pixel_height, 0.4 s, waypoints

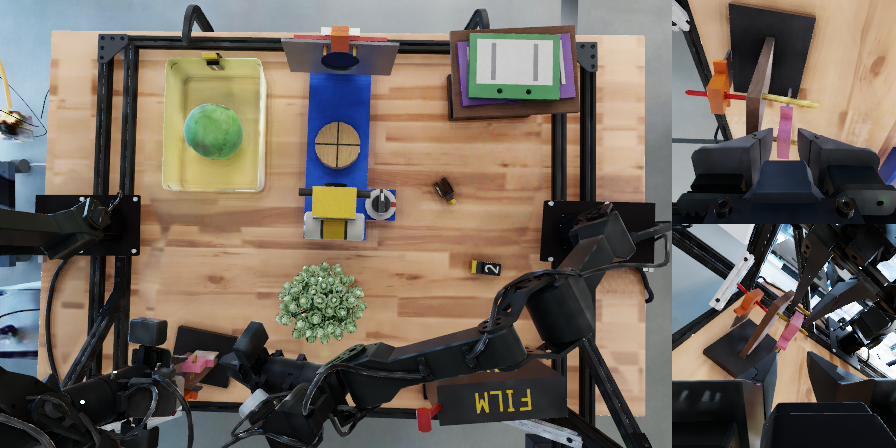R -183 599 -212, -92 40 2, -21 -53 82, 24. L -265 598 -216, 31 95 -5, 5 4 100, 19. Camera 737, -2 100 3, 100 2 0

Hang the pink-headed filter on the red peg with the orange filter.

R230365138500500500501 L183366131500500500499
